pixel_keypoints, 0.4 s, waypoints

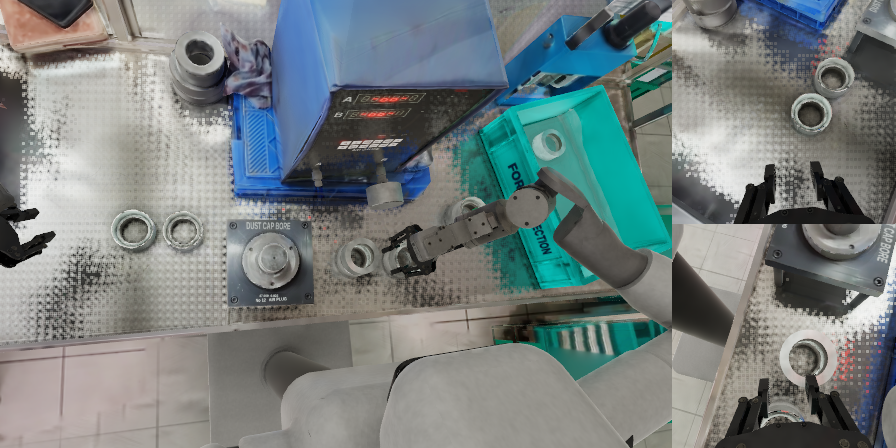R 104 65 799, -74 36 57, -37 -92 10, 34. L -430 3 631, 30 -21 93, 61 80 -2, 34. Camera 866, 25 -21 -94

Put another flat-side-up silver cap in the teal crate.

R611525510560580509547535510 L124536500216527500192479500
